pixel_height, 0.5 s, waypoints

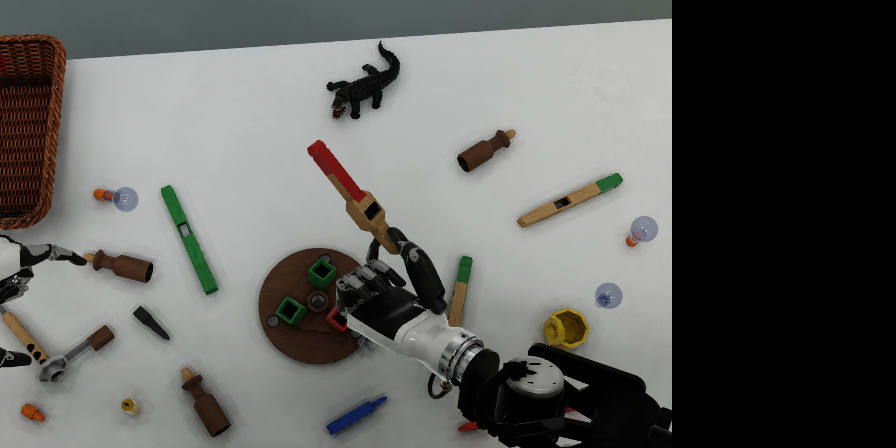R 53 789 309, 7 -3 100, -58 81 6, 13, tips -66 120 166, -74 159 184, -68 118 134, -87 121 123, -107 124 112. L -278 715 194, 65 70 -28, 46 -7 89, 93, tips 27 92 187, 24 215 188, 38 127 148, 59 132 142, 80 135 135. Camera 931, 0 93 38, 100 0 0

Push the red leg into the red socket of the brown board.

R372227176566484461487t500500500i500501500
